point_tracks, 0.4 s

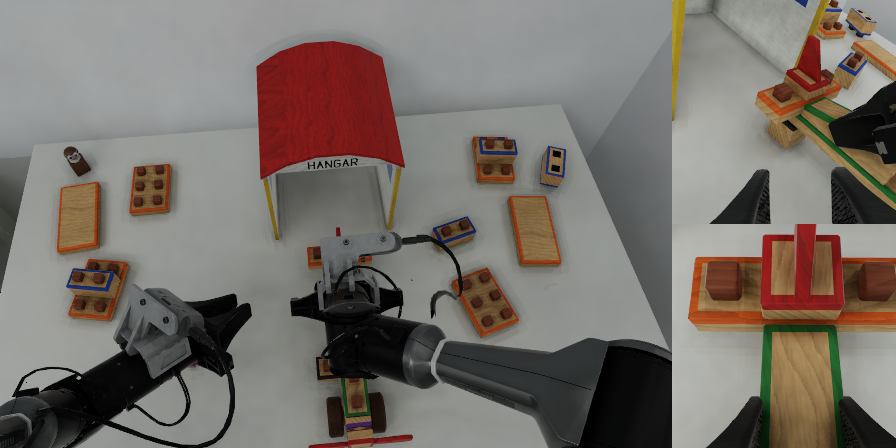R 11 96 754, -5 -10 99, 100 -9 4, 31. L -131 111 681, 68 -40 62, 74 32 -59, 27. Camera 772, 0 -51 -86
0: (349.7, 313.3, 0.635)
1: (325.7, 292.8, 0.754)
2: (361.4, 289.4, 0.755)
10: (151.7, 362.4, 0.607)
11: (246.3, 318.1, 0.667)
12: (223.5, 302.8, 0.695)

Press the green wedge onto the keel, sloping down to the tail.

0: (351.0, 314.6, 0.638)
1: (338.1, 294.3, 0.757)
2: (351.9, 293.0, 0.758)
10: (151.8, 362.4, 0.607)
11: (246.7, 318.4, 0.667)
12: (223.4, 302.7, 0.696)
